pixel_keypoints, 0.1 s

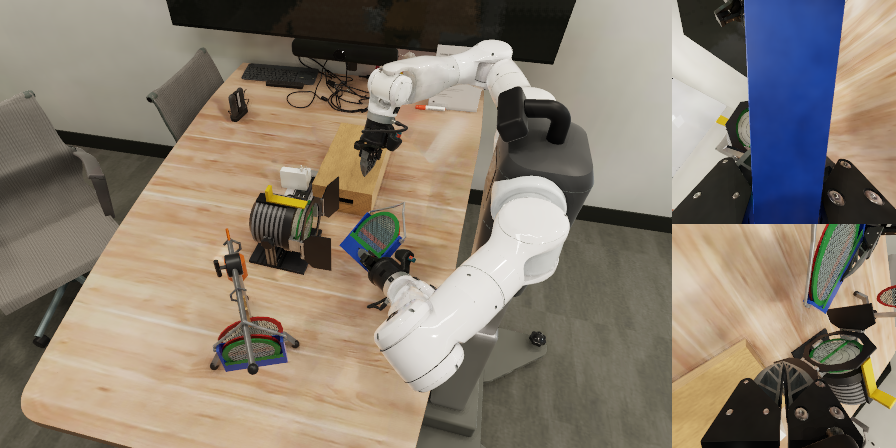R 82 -153 1311, -22 86 46, -67 21 -71, 0. L 73 81 1199, -43 -41 80, 63 50 60, 21. Camera 1042, 0 -70 -71

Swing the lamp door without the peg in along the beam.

R521356500513413505508414506 L559605463534571460529568469
